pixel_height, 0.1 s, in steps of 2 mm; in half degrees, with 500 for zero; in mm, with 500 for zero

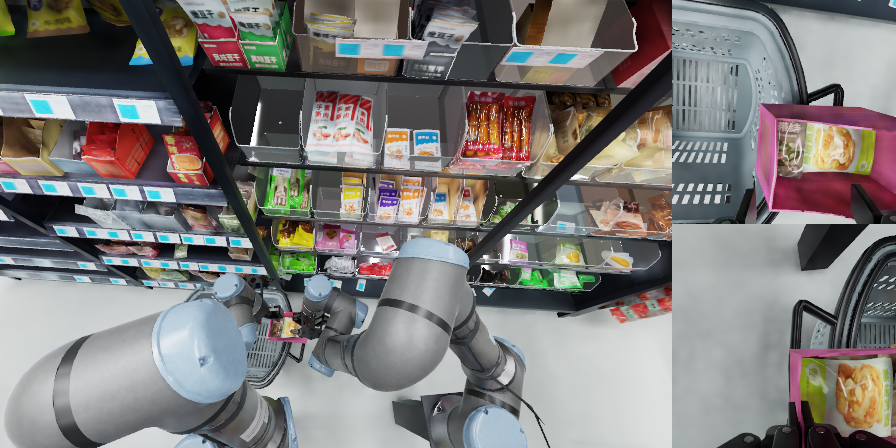R -85 1073 202, -16 97 -16, -99 -15 6, 5. L -220 1012 211, 18 98 -7, 98 -17 6, 67. Camera 1622, 1 86 52, 100 -1 0

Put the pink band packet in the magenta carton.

R309326275500500500495 L251319295495456504521
